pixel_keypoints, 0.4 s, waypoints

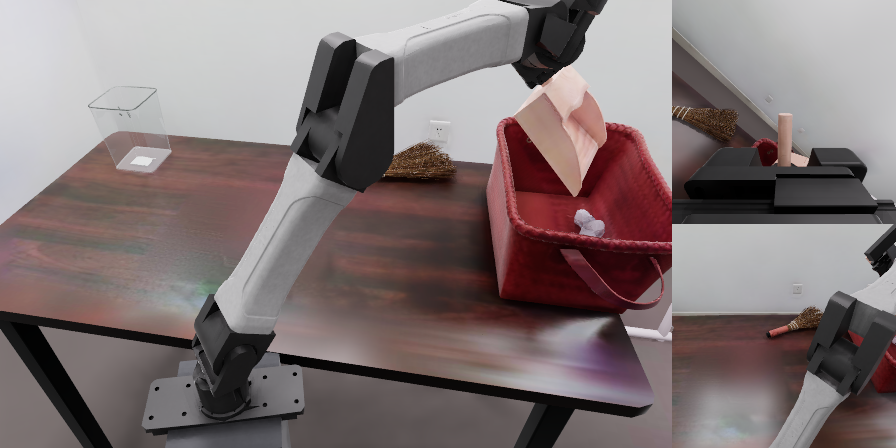R 319 -246 726, 13 -34 93, 73 -60 -32, 17. Camera 550, 0 -79 -62

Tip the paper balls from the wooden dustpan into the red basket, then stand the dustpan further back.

R731274495695269489706258497
